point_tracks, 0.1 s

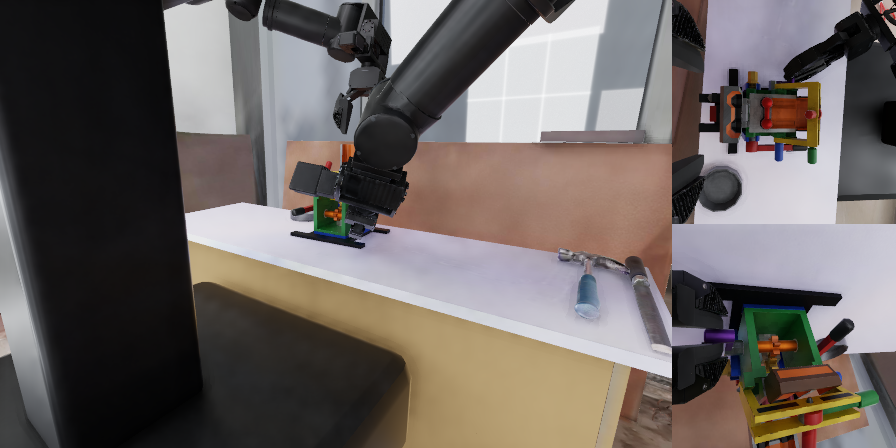R 50 -7 743, -2 20 98, 28 -94 20, 15. L 57 -213 850, -16 99 0, -85 -14 50, 80. Camera 231, 0 -97 -25
0: (364.7, 206.4, 0.625)
1: (357.0, 228.3, 0.739)
2: (361.4, 212.9, 0.746)
10: (367.4, 88.7, 0.851)
11: (341.9, 136.7, 0.875)
12: (378.0, 137.2, 0.825)

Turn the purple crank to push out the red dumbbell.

0: (363.9, 207.2, 0.624)
1: (356.3, 228.7, 0.737)
2: (360.3, 214.8, 0.744)
10: (358.8, 73.5, 0.811)
11: (337.4, 125.8, 0.844)
12: (370.0, 125.4, 0.800)
